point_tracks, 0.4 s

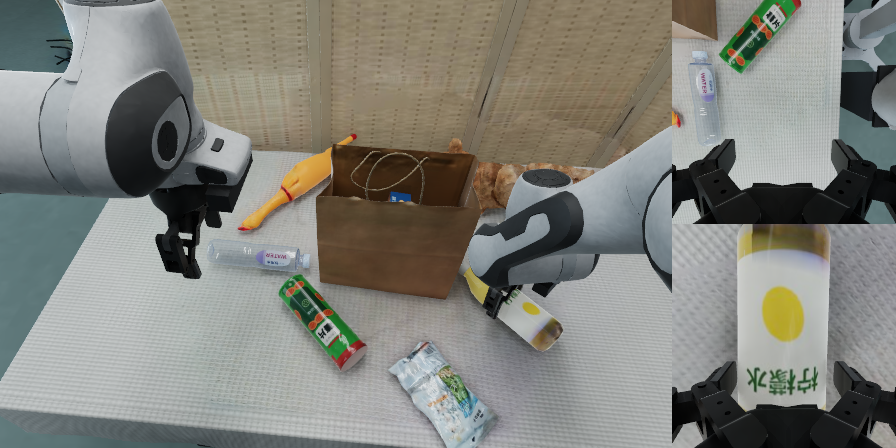R 357 165 851, 8 73 68, -74 50 -44, 85. L -188 33 570, -2 66 75, -12 74 -66, 85. Camera 789, 3 -63 -78
0: (516.5, 264.2, 0.769)
1: (517.3, 287.3, 0.874)
2: (489.9, 316.2, 0.828)
10: (181.4, 185.4, 0.480)
11: (191.0, 277.8, 0.536)
12: (215.6, 220.2, 0.605)

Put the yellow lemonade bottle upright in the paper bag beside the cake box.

0: (515.6, 263.4, 0.775)
1: (516.7, 286.8, 0.879)
2: (488.8, 315.0, 0.834)
10: (181.3, 185.5, 0.480)
11: (190.8, 278.0, 0.535)
12: (215.5, 220.2, 0.605)
